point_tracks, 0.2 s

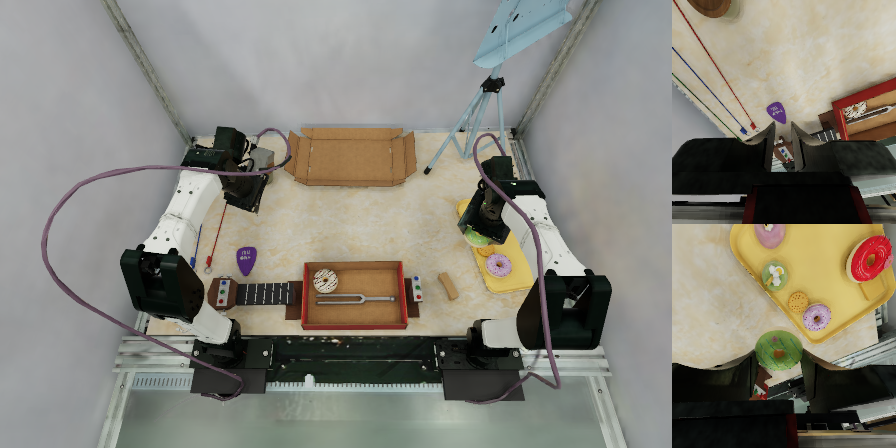R 364 26 915, 24 21 95, 84 45 -31, 60. L -216 -41 924, 20 17 97, 90 35 -24, 24. Camera 960, -4 -50 -87
0: (485.9, 224.5, 0.801)
1: (463.5, 227.1, 0.928)
2: (493.7, 241.6, 0.903)
10: (229.8, 196.9, 0.808)
11: (259.5, 210.9, 0.918)
12: (245.1, 205.2, 0.929)

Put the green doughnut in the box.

0: (470.7, 231.9, 0.791)
1: (450.9, 234.5, 0.917)
2: (481.3, 246.4, 0.893)
10: (229.7, 196.9, 0.808)
11: (259.4, 210.9, 0.919)
12: (245.0, 205.2, 0.929)
